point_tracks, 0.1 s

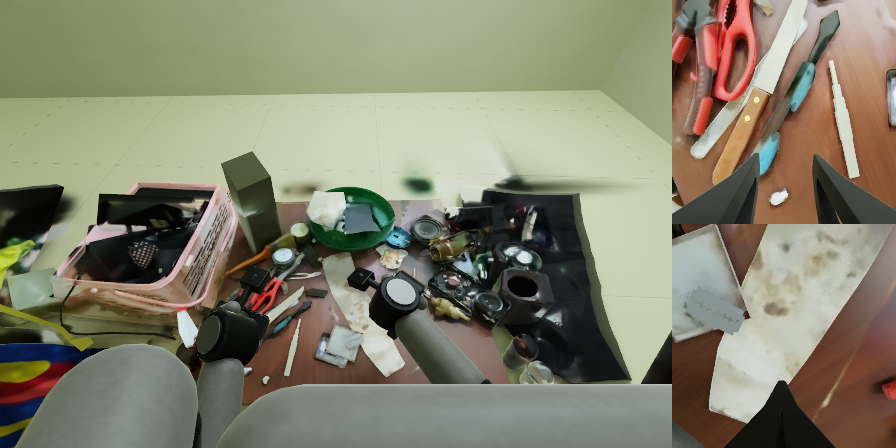R 107 216 717, -13 63 76, 61 -55 57, 0. L -162 211 670, 16 33 93, 93 27 -26, 33. Base. Camera 725, 0 -69 -72
0: (401.3, 298.4, 0.625)
1: (383.1, 327.5, 0.711)
2: (388.0, 320.8, 0.722)
10: (227.9, 325.5, 0.558)
11: (267.2, 333.0, 0.663)
12: (244.2, 323.8, 0.677)
base: (0.000, 0.000, 0.000)

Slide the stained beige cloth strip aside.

0: (399.3, 303.8, 0.623)
1: (381.4, 333.6, 0.706)
2: (386.2, 326.8, 0.718)
10: (227.9, 325.6, 0.559)
11: (267.4, 333.1, 0.663)
12: (244.0, 323.6, 0.677)
